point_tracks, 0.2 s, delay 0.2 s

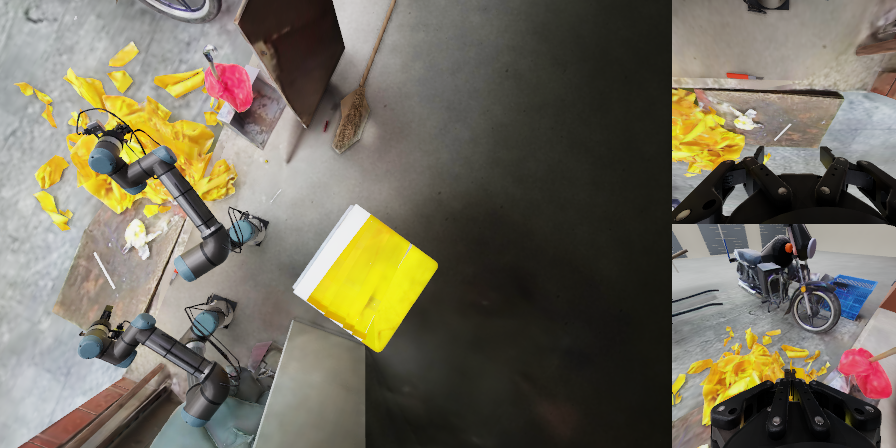R -870 -388 1323, -29 -60 75, 91 -42 1, 3. L -1034 422 1480, -44 -10 89, -33 94 -5, 88. Camera 2109, 0 -4 -100
0: (113.2, 139.6, 1.234)
1: (116.9, 128.6, 1.323)
2: (122.2, 126.2, 1.323)
10: (100.6, 328.3, 1.373)
11: (101.6, 329.5, 1.477)
12: (110.5, 306.5, 1.483)

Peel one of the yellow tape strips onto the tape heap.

0: (81.0, 143.3, 1.278)
1: (82.8, 135.5, 1.367)
2: (86.5, 132.5, 1.367)
